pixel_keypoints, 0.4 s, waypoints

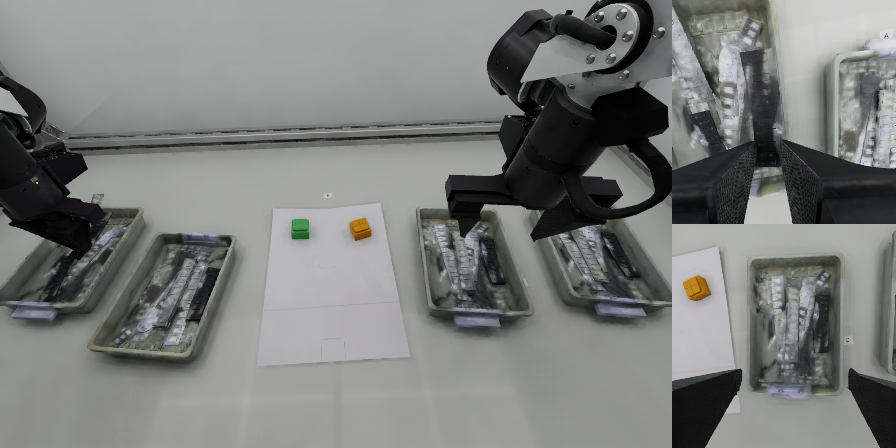R 204 9 408, 4 55 83, 100 4 -7, 87. L -390 31 496, 2 67 74, 98 13 -14, 21. Camera 456, -3 -68 -73

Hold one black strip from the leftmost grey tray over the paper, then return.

R710411504617507503708514503 L199472558261555548243551545
